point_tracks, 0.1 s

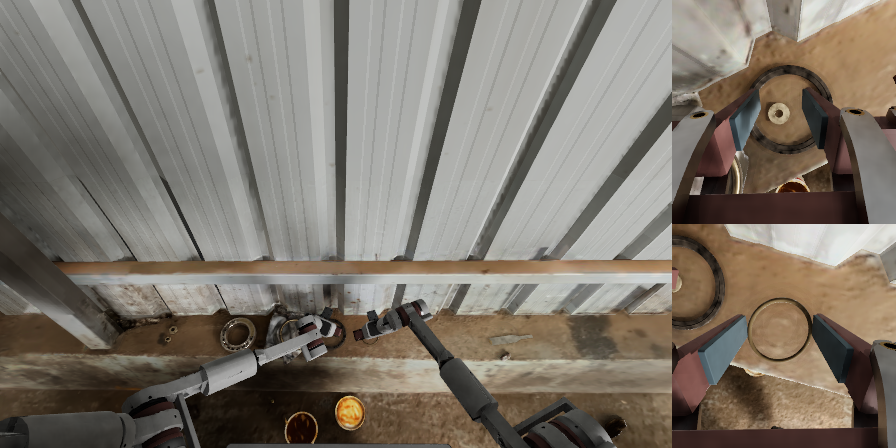R 110 355 1042, -9 41 91, 96 -20 18, 59. L -23 340 1063, 17 33 93, 91 32 -28, 40. Base. Camera 1039, -1 -70 -71
0: (377.2, 329.0, 0.933)
1: (358.2, 336.2, 1.035)
2: (380.9, 329.8, 1.050)
10: (321.5, 325.2, 0.951)
11: (337.1, 330.2, 1.054)
12: (320.9, 322.8, 1.071)
base: (0.000, 0.000, 0.000)

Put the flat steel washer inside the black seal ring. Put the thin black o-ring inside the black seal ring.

0: (377.3, 329.1, 0.933)
1: (358.9, 336.1, 1.036)
2: (380.4, 330.0, 1.049)
10: (320.9, 323.7, 0.942)
11: (339.0, 329.9, 1.043)
12: (318.8, 320.6, 1.064)
